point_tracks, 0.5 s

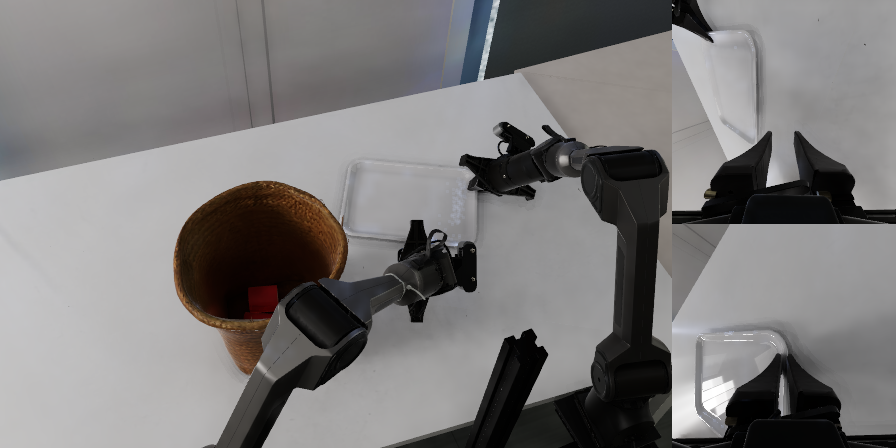R 277 -77 1446, -41 16 90, 86 40 32, 9. L 128 82 1264, -4 6 100, -2 100 -7, 30. Camera 1111, 0 -61 -79
0: (515.1, 171.4, 1.338)
1: (471.1, 181.9, 1.441)
2: (482.6, 187.9, 1.450)
10: (421.6, 271.6, 1.144)
11: (410.3, 286.3, 1.262)
12: (410.7, 256.9, 1.265)

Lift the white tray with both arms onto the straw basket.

0: (547.0, 190.6, 1.307)
1: (500.4, 202.4, 1.410)
2: (508.6, 205.8, 1.417)
10: (421.8, 271.6, 1.144)
11: (410.4, 285.9, 1.262)
12: (410.8, 257.2, 1.265)
